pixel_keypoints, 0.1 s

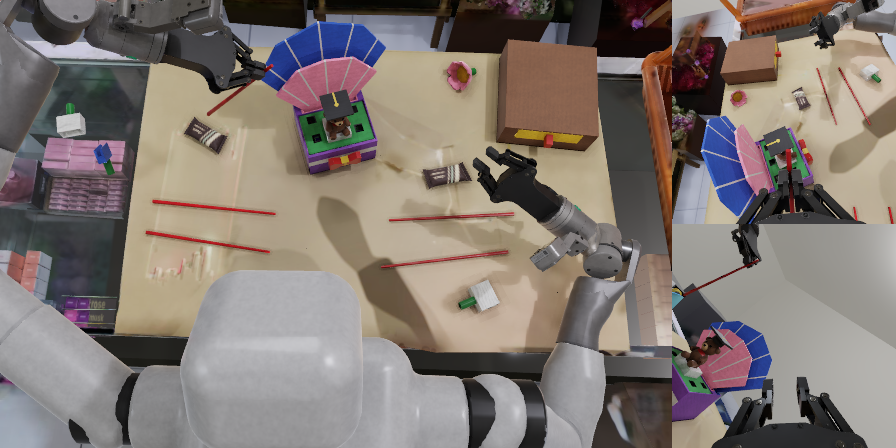R 232 -100 901, -80 -57 -21, 54 -52 -66, 22. L -108 -216 821, 83 13 54, -4 98 -18, 4. Camera 1040, -1 -31 -95

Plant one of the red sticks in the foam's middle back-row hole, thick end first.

R704470500638417502659391498 L371246547454279525454259524
